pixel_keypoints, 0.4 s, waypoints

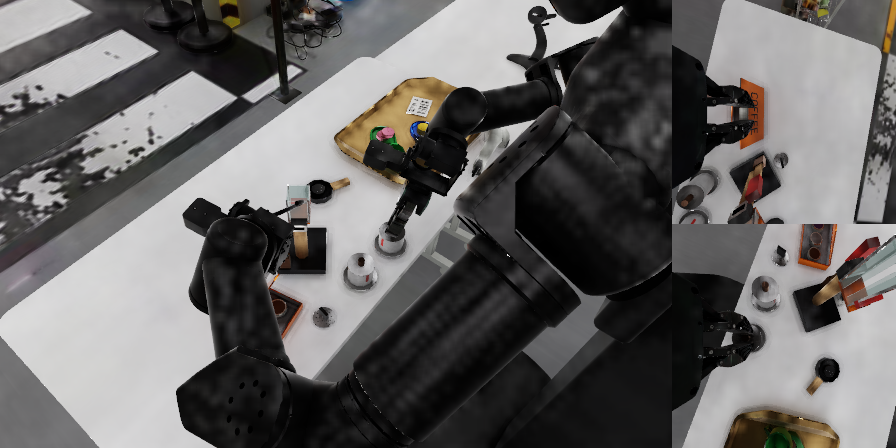R 130 6 1068, -25 53 81, 34 -73 59, 14. L -165 134 904, -22 51 83, 46 -70 55, 24. Camera 918, 0 -62 -79

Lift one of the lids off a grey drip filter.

R577458500556508504558499496 L392548517395578514385600517
